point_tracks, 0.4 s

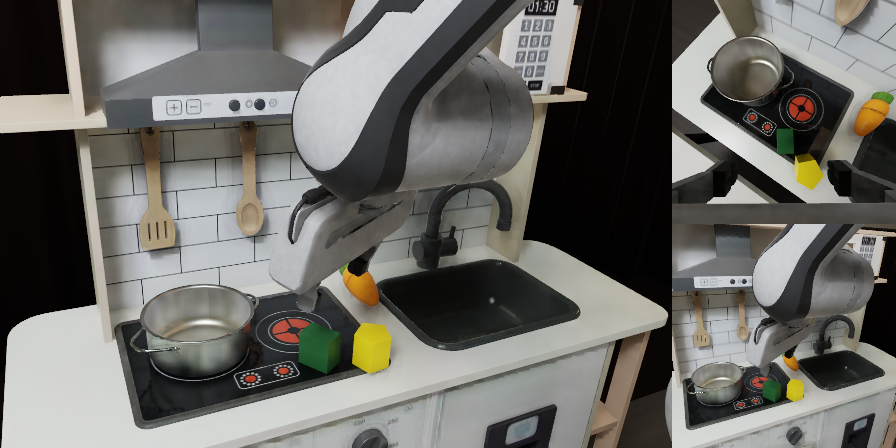R 0 57 605, -20 86 48, 54 -31 78, 78. Camera 399, 5 -92 -39
0: (362.2, 174.0, 0.548)
1: (307.6, 299.8, 0.567)
2: (360.2, 263.1, 0.643)

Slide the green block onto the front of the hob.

0: (372.6, 175.6, 0.544)
1: (318.4, 303.1, 0.562)
2: (370.1, 265.9, 0.638)
